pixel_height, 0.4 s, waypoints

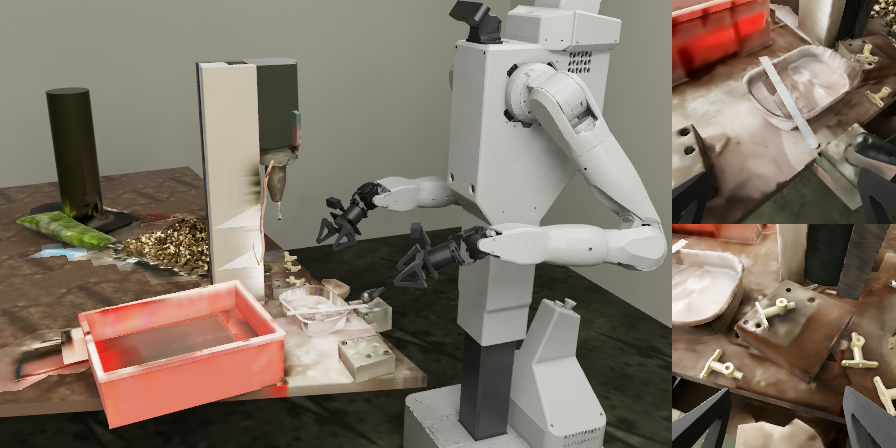R -26 773 1945, -63 53 -56, -66 2 75, 70. L 160 719 1604, -87 47 16, 19 0 98, 89. Base. Head -6 56. Camera 888, 0 34 94, 100 0 0

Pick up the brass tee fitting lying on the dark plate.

R299271058501456502501 L400274169500500500500 B500500500
